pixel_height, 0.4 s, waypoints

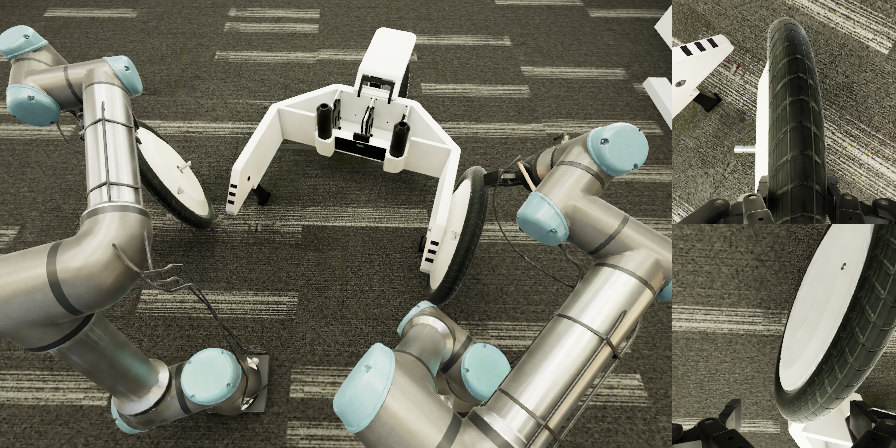R 396 646 485, -4 89 46, -100 -2 -4, 88. L -555 707 659, 15 99 8, -85 17 -50, 46. Camera 1076, 1 86 50, 100 -1 0

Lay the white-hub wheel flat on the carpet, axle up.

L082181310525500458460
